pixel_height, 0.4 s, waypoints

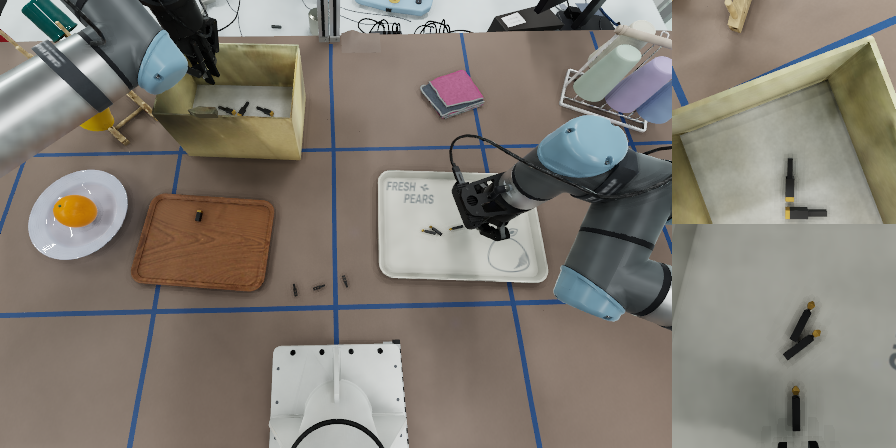R 312 610 197, 1 100 0, -23 1 97, 17. L -273 485 493, 0 100 0, 40 -1 92, 19. Camera 648, 0 95 30, 100 0 0

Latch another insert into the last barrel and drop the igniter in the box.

R472221038500500500501 L161099250500444500501
